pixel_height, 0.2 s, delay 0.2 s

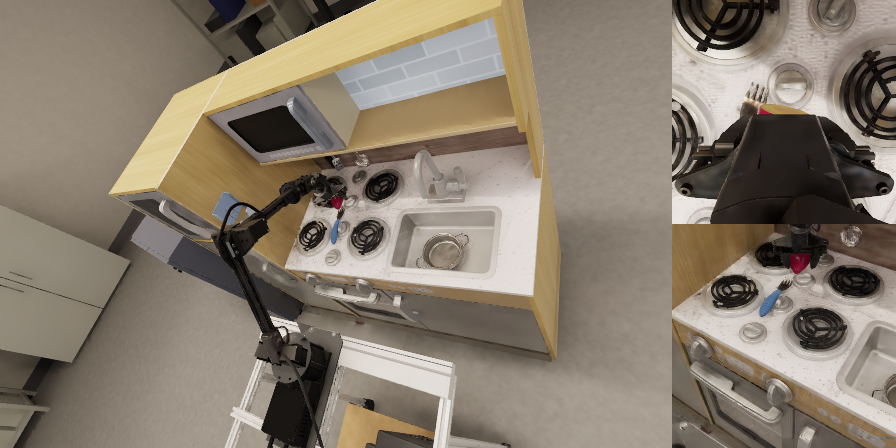R -399 644 618, -2 94 35, 99 -3 15, 39. Camera 791, -43 69 57, 85 53 0

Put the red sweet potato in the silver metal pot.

R357205137496521502461
